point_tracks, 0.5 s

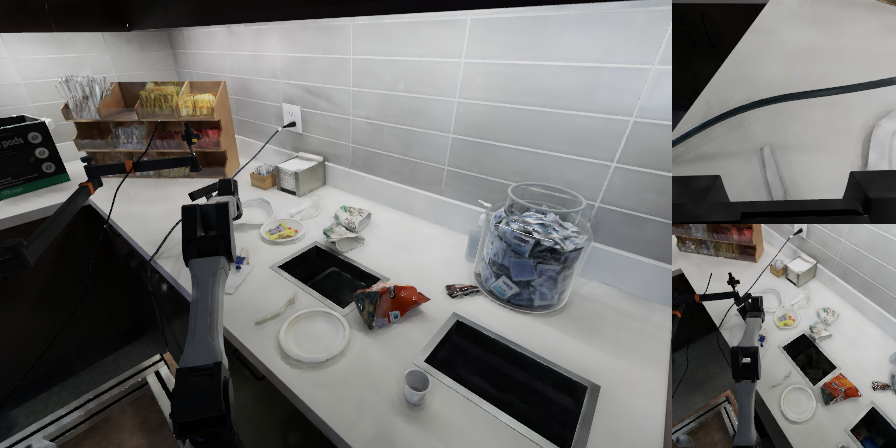R -413 42 1078, -74 22 64, 52 -41 75, 33. Camera 575, -2 -87 -49
0: (228.1, 229.4, 1.001)
1: (201.5, 240.6, 1.058)
2: (214.6, 233.5, 1.097)

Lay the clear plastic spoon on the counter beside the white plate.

0: (229.9, 221.9, 0.990)
1: (207.4, 230.1, 1.061)
2: (212.5, 227.3, 1.075)
